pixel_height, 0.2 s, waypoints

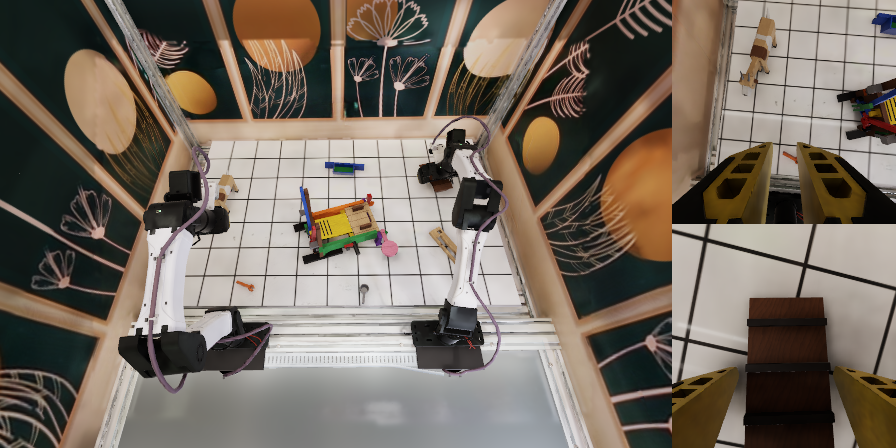R 364 934 757, -6 92 39, 97 -4 24, 92. L -328 714 427, -4 88 48, 100 0 9, 20. Camera 951, -1 86 51, 100 1 0

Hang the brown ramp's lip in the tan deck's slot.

R435174019504499500501 L217222237500500500499
